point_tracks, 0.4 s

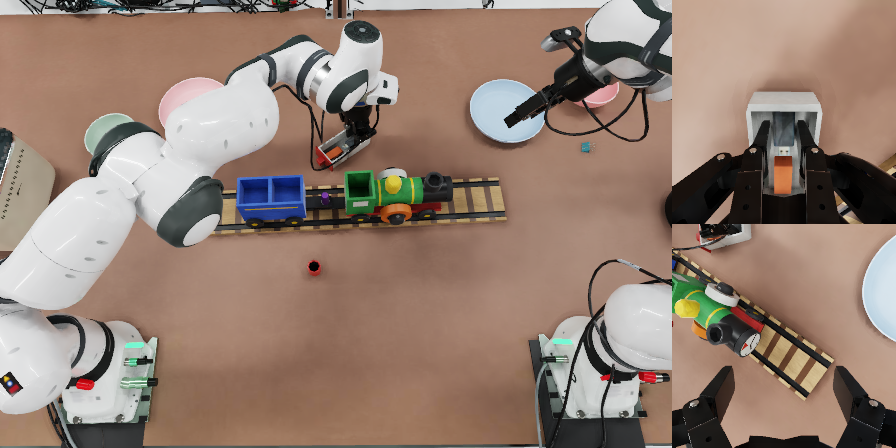R 381 -220 931, -44 34 83, 76 -35 55, 83. L 48 -229 1167, 0 39 92, 62 72 -30, 26. Camera 1035, -1 -36 -93
0: (569.4, 84.2, 0.831)
1: (505.2, 124.2, 0.903)
2: (531.7, 113.2, 0.959)
10: (356.4, 107.3, 1.057)
11: (360.0, 142.2, 1.160)
12: (348.7, 130.5, 1.174)

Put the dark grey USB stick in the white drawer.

0: (569.4, 84.2, 0.831)
1: (505.2, 124.2, 0.902)
2: (531.7, 113.2, 0.959)
10: (356.2, 106.9, 1.057)
11: (359.5, 141.8, 1.160)
12: (348.5, 130.4, 1.174)
